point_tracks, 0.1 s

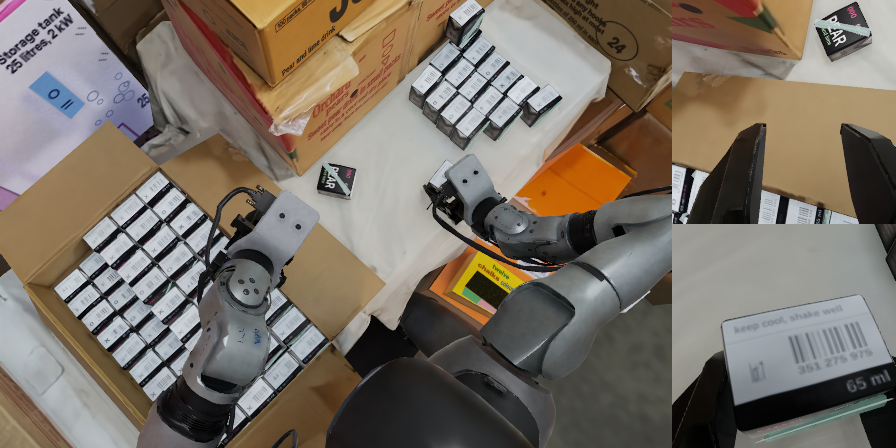R 170 -71 850, -47 -50 72, 80 -60 11, 45. L -76 -2 653, 14 -47 87, 79 59 19, 33. Camera 854, 0 -19 -98
0: (491.7, 216.4, 0.763)
1: (425.2, 191.8, 0.846)
2: (456.2, 168.2, 0.853)
10: (247.3, 275.7, 0.549)
11: (291.8, 234.7, 0.658)
12: (257.2, 209.6, 0.648)

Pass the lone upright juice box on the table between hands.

0: (491.6, 217.7, 0.763)
1: (426.4, 192.9, 0.848)
2: (453.8, 171.5, 0.854)
10: (247.9, 275.8, 0.548)
11: (291.9, 234.3, 0.658)
12: (257.7, 209.5, 0.648)
